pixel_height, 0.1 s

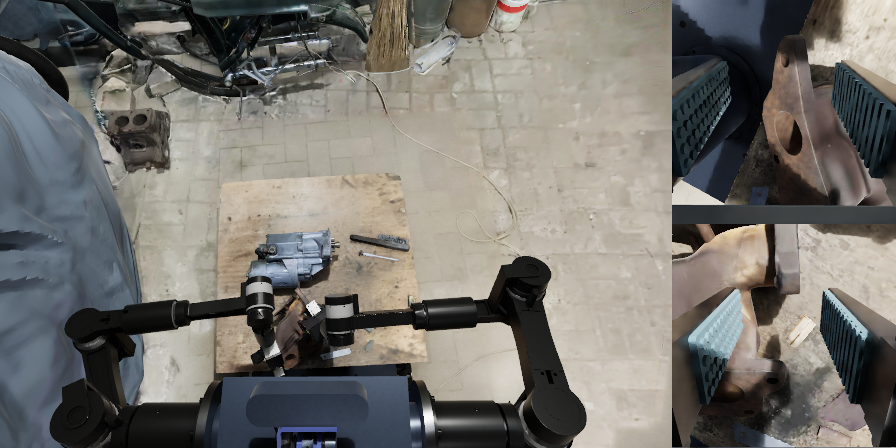R -88 1223 208, -24 92 32, 82 2 57, 41. L -199 1249 68, -5 98 -21, -44 17 88, 53. Camera 1346, -2 93 37, 100 2 0

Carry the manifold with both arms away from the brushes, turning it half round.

R313312124501499500499 L275364096500499500503
